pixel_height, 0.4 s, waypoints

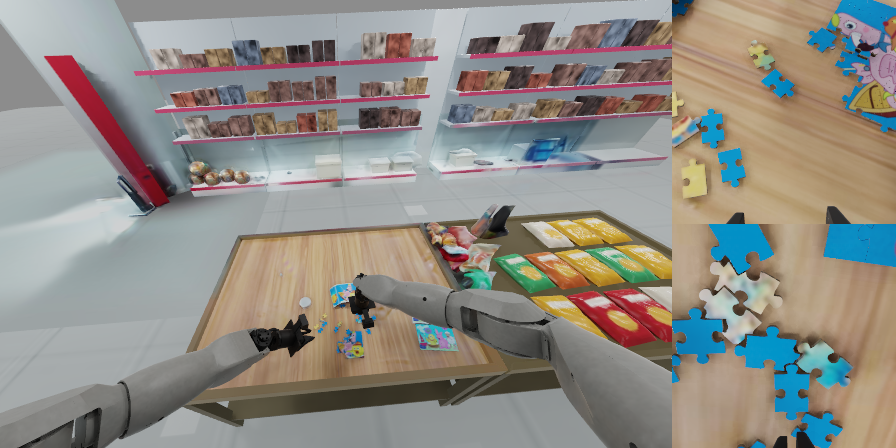R 77 882 444, 0 100 0, -99 0 -16, 4. L -133 836 333, 68 64 35, 46 -1 -89, 29. Base. Camera 926, -2 64 77, 100 4 0

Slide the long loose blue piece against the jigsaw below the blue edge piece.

R360313042500500500501 L310335090500500500501 B500500499
